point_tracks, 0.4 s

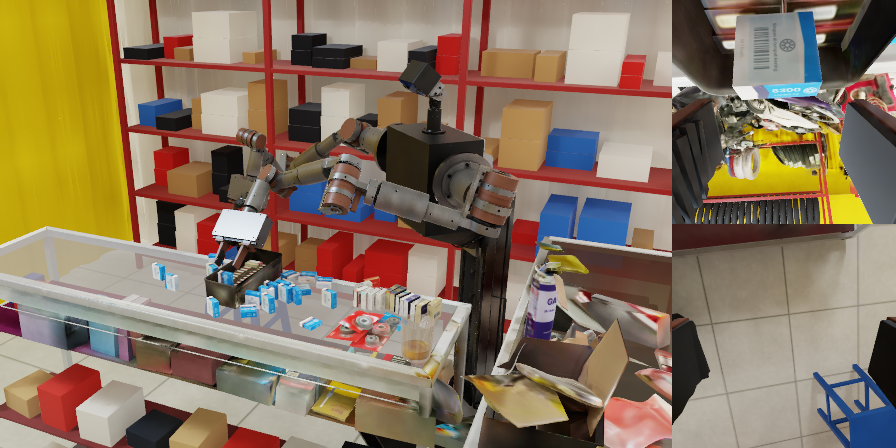R -331 -18 2343, -23 94 23, -84 -31 44, 72. L -286 100 1739, -32 85 -42, 89 12 -45, 51. Camera 801, 0 -94 -34
0: (249.8, 186.7, 2.315)
1: (253.3, 223.0, 2.323)
2: (233.1, 215.0, 2.363)
10: (244.9, 223.2, 1.789)
11: (238.7, 263.7, 1.723)
12: (216.9, 259.9, 1.755)

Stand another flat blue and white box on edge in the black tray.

0: (249.4, 186.3, 2.313)
1: (252.9, 222.7, 2.321)
2: (232.6, 214.7, 2.361)
10: (238.1, 213.1, 1.770)
11: (234.2, 253.7, 1.705)
12: (218.5, 255.5, 1.753)
